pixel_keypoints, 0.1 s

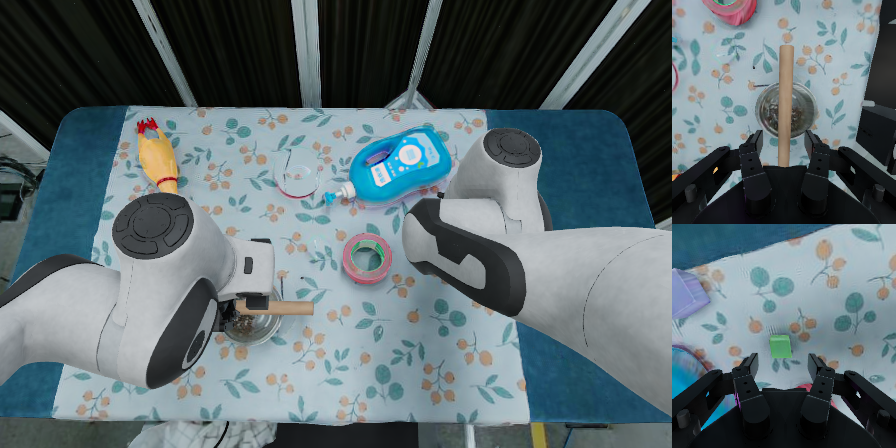R 213 30 800, -1 38 92, -26 89 -37, 60. L -169 116 666, -2 35 93, 0 93 -35, 51. Camera 844, 0 -37 -93

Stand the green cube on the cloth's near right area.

R622485507608493507602551505 L378579484397638485401578485
